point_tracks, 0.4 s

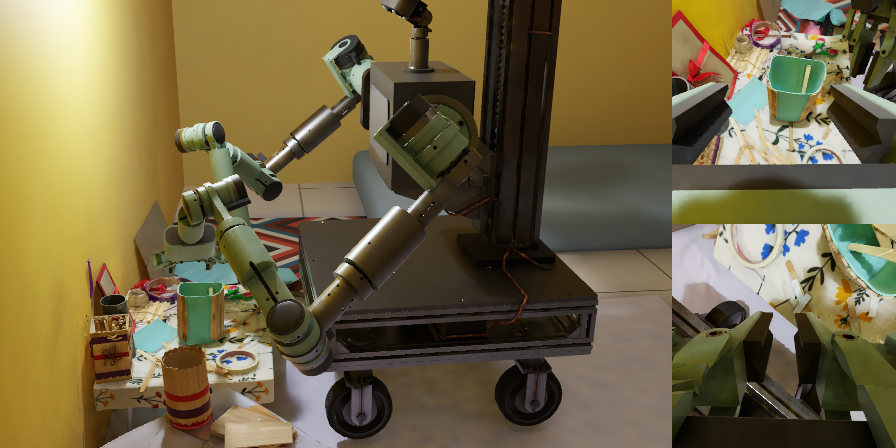R -207 121 1792, 19 98 9, -62 5 78, 16. L -310 90 1648, -19 36 91, 97 -8 23, 68. Base. Head 0 58. Camera 876, 0 -94 -34
0: (234.7, 225.5, 1.781)
1: (249.8, 276.7, 1.777)
2: (241.4, 276.7, 1.806)
10: (189.7, 247.9, 1.538)
11: (209.7, 264.9, 1.658)
12: (167.2, 268.6, 1.637)
base: (0.000, 0.000, 0.000)
head: (0.000, 1.011)

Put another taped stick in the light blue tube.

0: (255.4, 246.0, 1.795)
1: (261.5, 298.4, 1.800)
2: (247.5, 296.5, 1.817)
10: (189.7, 247.8, 1.538)
11: (210.1, 264.8, 1.658)
12: (166.7, 268.5, 1.637)
